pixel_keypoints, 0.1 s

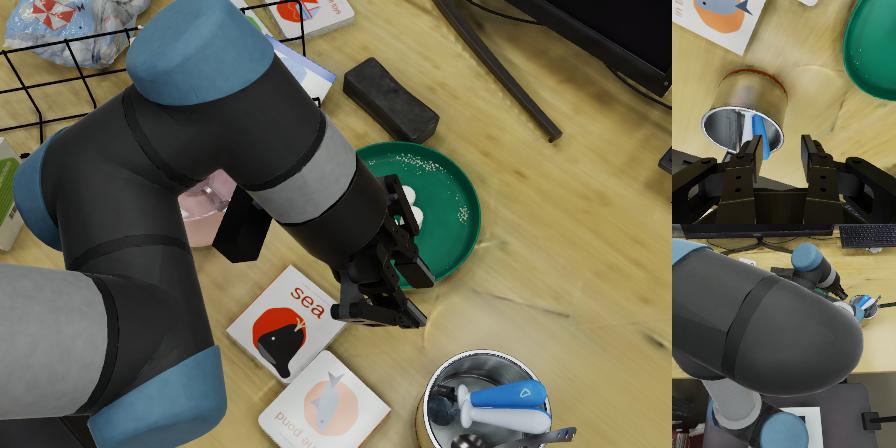R 64 59 585, 52 57 63, 25 -81 53, 31. Camera 704, 0 -46 -89

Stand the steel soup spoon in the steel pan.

R462388519496573530526501527
